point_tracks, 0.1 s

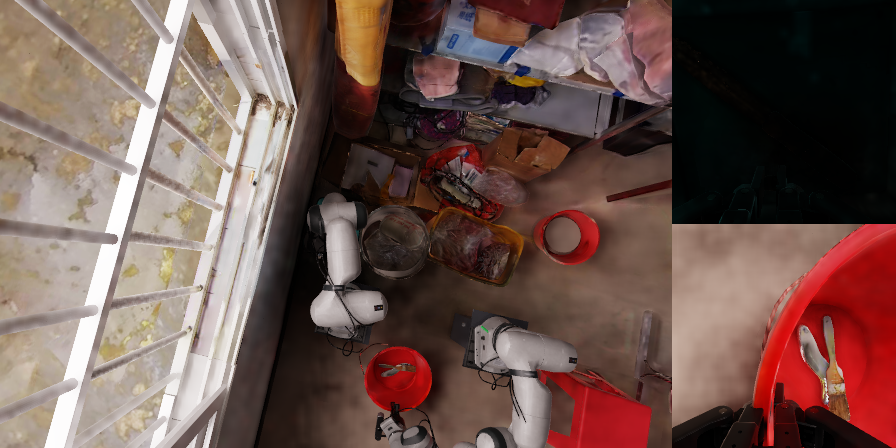R 268 849 1933, 1 -24 97, 9 -97 -24, 7. L -37 6 2148, -6 8 100, -25 97 -9, 14. Camera 2176, -1 -10 -100
0: (396.3, 423.3, 1.817)
1: (392.7, 407.5, 1.936)
2: (393.4, 402.6, 1.930)
10: (329.8, 223.3, 2.028)
11: (328.1, 228.4, 2.146)
12: (329.7, 222.0, 2.149)

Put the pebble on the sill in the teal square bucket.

0: (397.0, 422.8, 1.815)
1: (392.9, 411.0, 1.940)
2: (394.6, 398.5, 1.924)
10: (329.8, 223.3, 2.028)
11: (327.6, 230.3, 2.145)
12: (330.2, 220.0, 2.150)
